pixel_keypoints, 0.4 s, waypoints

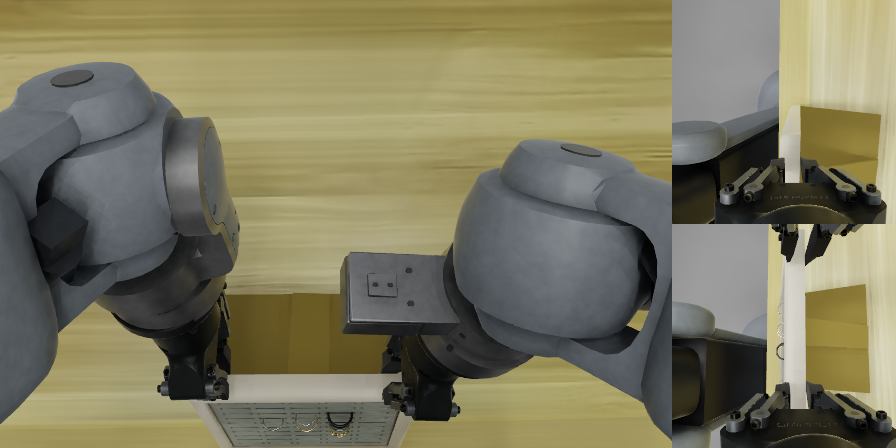R 42 134 612, -22 41 89, -1 -91 42, 17. L -95 133 609, 6 53 85, -2 -85 53, 17. Camera 829, 2 1 -100

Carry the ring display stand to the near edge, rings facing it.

R595674515550754515549720505 L354642515387720503386753517
